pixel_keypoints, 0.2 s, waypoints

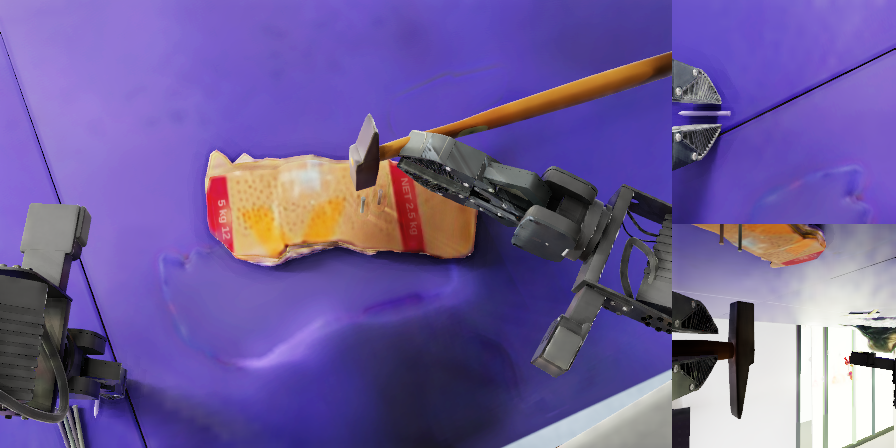R 71 -64 740, -90 -42 14, 0 -31 -95, 21. L -236 159 825, 1 32 95, 100 4 -2, 21. Camera 847, 0 -32 -95

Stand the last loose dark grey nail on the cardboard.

R704477500578400487580386514 L224712500282740500244739500
